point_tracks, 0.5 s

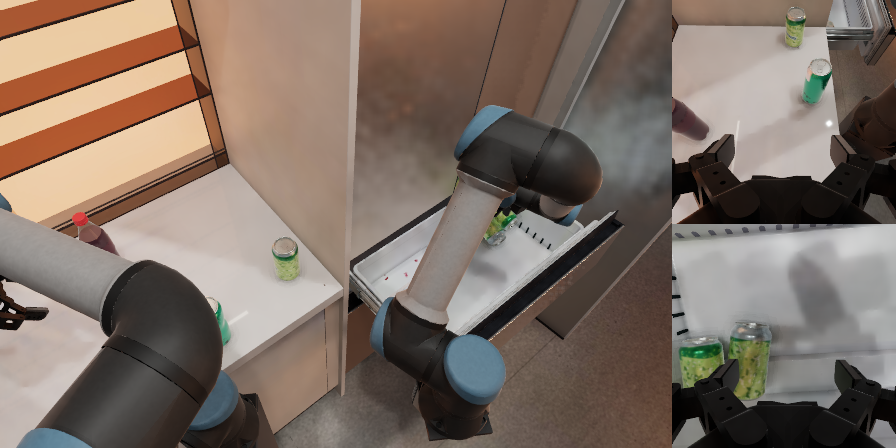R 503 -14 1436, 0 62 78, -84 43 -34, 84. L -532 126 803, 49 20 85, 62 61 -50, 85. Camera 1312, 0 -63 -78
0: (506.5, 193.9, 1.342)
1: (507.1, 212.6, 1.454)
2: (483.3, 226.6, 1.418)
10: (-46.9, 289.9, 0.701)
11: (43.7, 316.2, 0.777)
12: (26.6, 275.3, 0.829)

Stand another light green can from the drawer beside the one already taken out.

0: (512.5, 189.8, 1.380)
1: (514.6, 208.3, 1.489)
2: (488.5, 219.8, 1.463)
10: (-47.1, 289.8, 0.701)
11: (43.5, 316.1, 0.777)
12: (26.4, 275.2, 0.829)
